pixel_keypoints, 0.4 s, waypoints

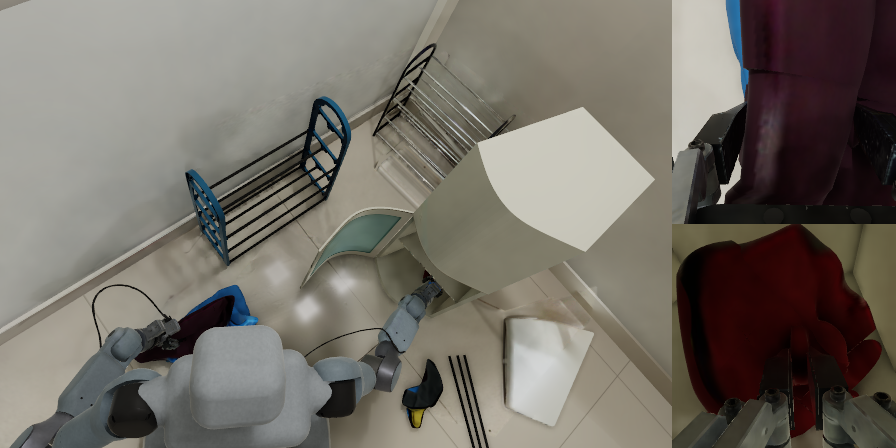R 440 221 1870, 56 -29 78, 63 76 -17, 10. L -566 387 1618, 21 10 97, 55 81 -21, 64. Camera 1804, 19 -36 -91

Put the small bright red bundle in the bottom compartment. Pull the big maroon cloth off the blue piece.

R594596501600571502609587499 L324667500352682498336638502
